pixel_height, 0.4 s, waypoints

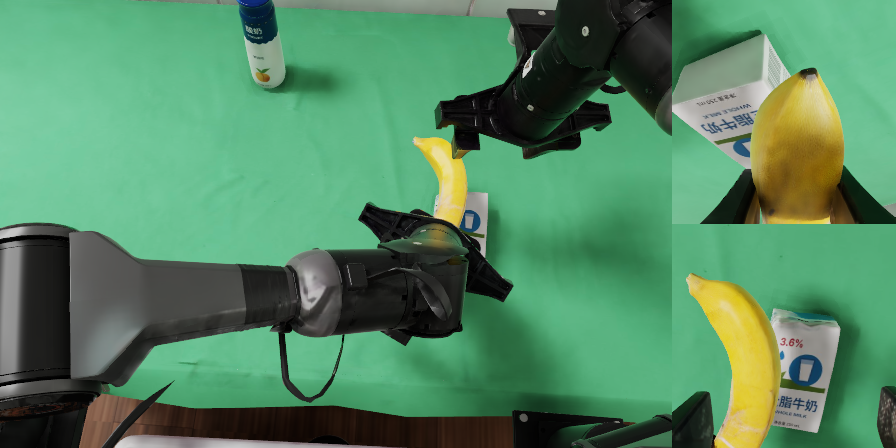R 169 516 289, -10 99 10, 99 10 4, 72. L 113 585 206, 22 86 47, -86 -6 51, 28. Camera 695, 0 93 36, 100 0 0

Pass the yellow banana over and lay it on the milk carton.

R603167180510511489508 L468254066492492499490
